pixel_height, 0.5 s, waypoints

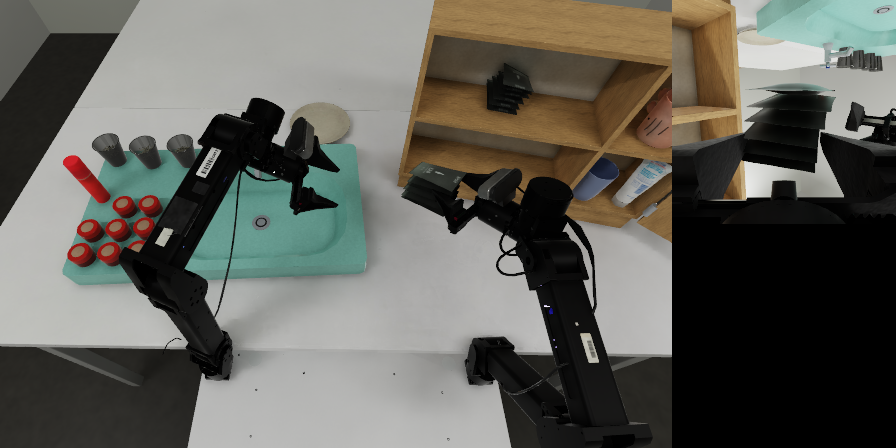R 220 576 463, -63 22 75, -77 -2 -64, 70. L -7 587 470, 84 54 -4, 4 0 100, 87. Camera 837, 0 84 54, 100 0 0

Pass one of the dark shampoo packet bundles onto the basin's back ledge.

R389196233503437500487 L332187249500500500501
